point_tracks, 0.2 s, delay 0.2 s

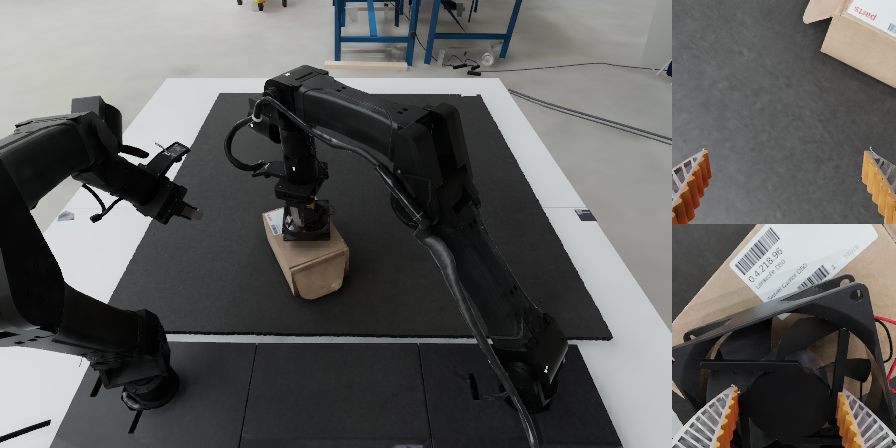R -59 -24 708, 2 71 70, 32 -67 67, 48. L -278 -32 670, 36 27 89, 80 41 -45, 70. Camera 626, -1 -70 -71
0: (300.2, 160.2, 0.624)
1: (298.8, 223.4, 0.685)
2: (311.8, 200.9, 0.731)
10: (128.9, 182.1, 0.563)
11: (200.6, 216.3, 0.650)
12: (170.9, 197.4, 0.690)

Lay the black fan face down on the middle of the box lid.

0: (299.0, 163.6, 0.630)
1: (302.2, 218.3, 0.706)
2: (306.8, 210.4, 0.722)
10: (128.9, 182.1, 0.563)
11: (200.7, 216.4, 0.650)
12: (170.9, 197.5, 0.690)
